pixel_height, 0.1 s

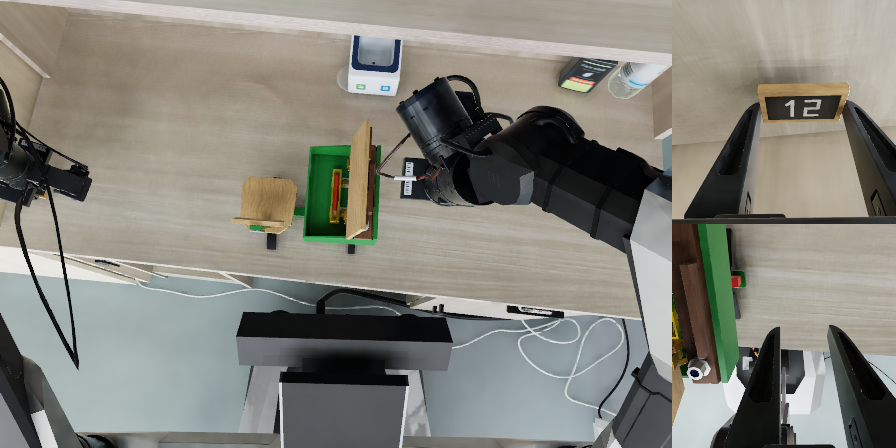R 130 604 200, -2 96 28, 100 4 -6, 27. L -528 801 266, -25 96 8, -27 1 -96, 47. Camera 830, 0 97 23, 100 0 0

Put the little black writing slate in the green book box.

R433183226500500500501 L039180037500500500454
